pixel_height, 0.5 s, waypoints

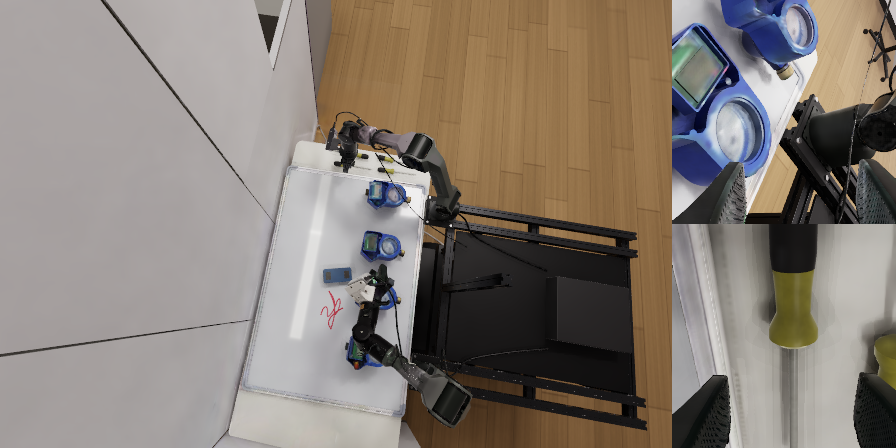R 53 1218 574, 6 100 0, 21 -1 98, 47. L 132 1040 105, 27 44 86, 54 -80 24, 43. Camera 1288, 0 97 24, 100 0 0

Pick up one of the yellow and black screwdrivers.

R345158071501498507499 L379268250504504498499
